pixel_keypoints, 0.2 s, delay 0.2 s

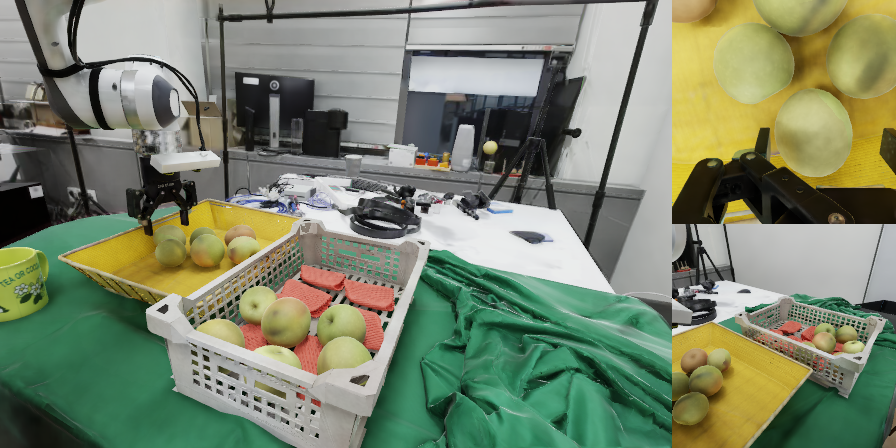R -377 12 734, -4 95 31, -50 25 -83, 82. Camera 357, 5 -94 -34

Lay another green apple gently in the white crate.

R328445514355511520311533515
